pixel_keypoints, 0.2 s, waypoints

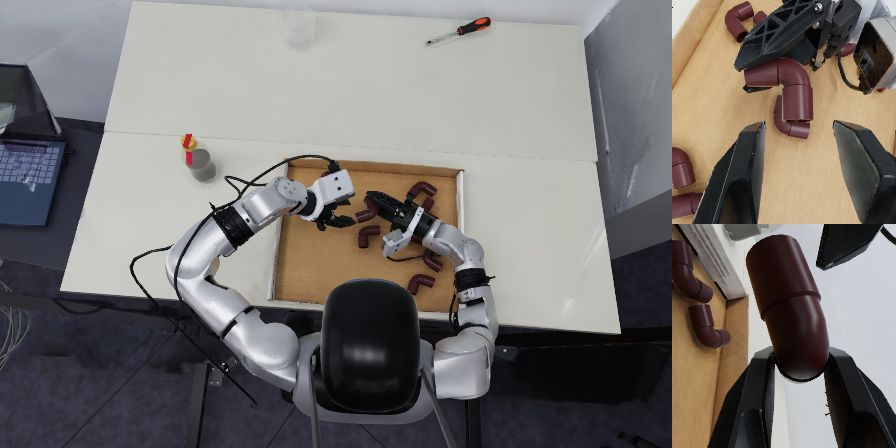R 70 -51 951, -87 -47 15, 11 -48 -87, 22. L 24 -21 906, 72 15 68, 24 87 -44, 38. Camera 1003, 2 -32 -95

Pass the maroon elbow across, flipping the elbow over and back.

R588504500535467495537455506 L465467500516505499509463501
